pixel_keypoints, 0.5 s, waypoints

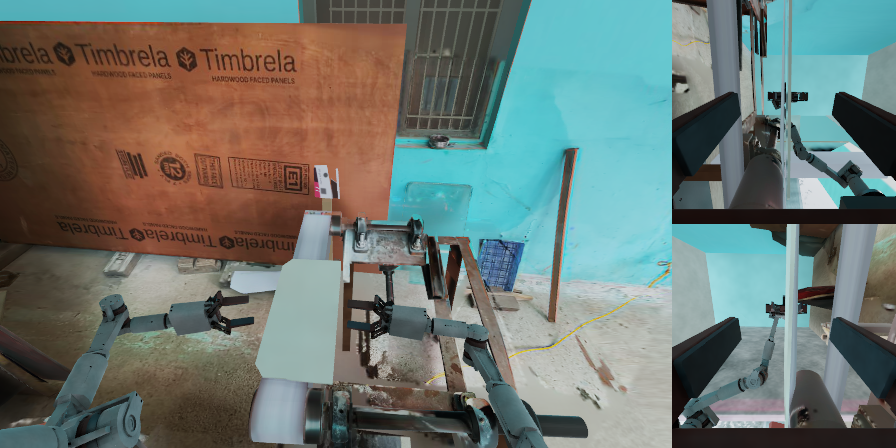R 29 229 812, -99 -10 14, 1 79 61, 77. L -220 224 834, 99 -10 14, 0 -80 -60, 78. Base. Camera 1541, 0 -80 -60

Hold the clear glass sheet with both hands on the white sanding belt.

R567642493519612490518650496 L361634496405605493412643499 B500500500
